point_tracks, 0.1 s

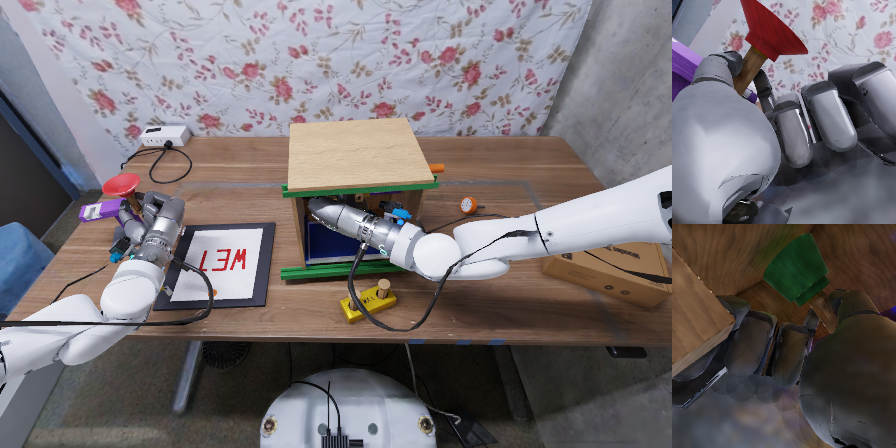R -22 -106 645, -14 -94 33, 99 -11 10, 14, tips -54 -152 226, -54 -174 228, -20 -142 134, -1 -145 130, 17 -145 120. L -447 -53 684, -76 -66 2, 55 -62 56, 14, tips -72 155 213, -73 180 215, -35 150 115, -16 152 116, 7 157 113. Camera 609, -1 -68 -74
0: (333.6, 227.3, 0.606)
1: (317.5, 173.4, 0.643)
2: (333.6, 171.9, 0.647)
3: (-0.054, -0.152, 0.226)
4: (-0.054, -0.174, 0.228)
5: (-0.020, -0.142, 0.134)
6: (-0.001, -0.145, 0.130)
7: (0.017, -0.145, 0.120)
10: (172.2, 235.6, 0.682)
11: (138.5, 195.1, 0.694)
12: (124.0, 204.2, 0.674)
13: (-0.072, 0.155, 0.213)
14: (-0.073, 0.180, 0.215)
15: (-0.035, 0.150, 0.115)
16: (-0.016, 0.152, 0.116)
17: (0.007, 0.157, 0.113)

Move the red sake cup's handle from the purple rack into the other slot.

0: (334.1, 227.0, 0.608)
1: (312.1, 173.8, 0.643)
2: (339.4, 171.0, 0.649)
3: (-0.059, -0.143, 0.229)
4: (-0.057, -0.184, 0.231)
10: (172.1, 235.6, 0.681)
11: (135.4, 197.0, 0.689)
12: (127.0, 202.2, 0.678)
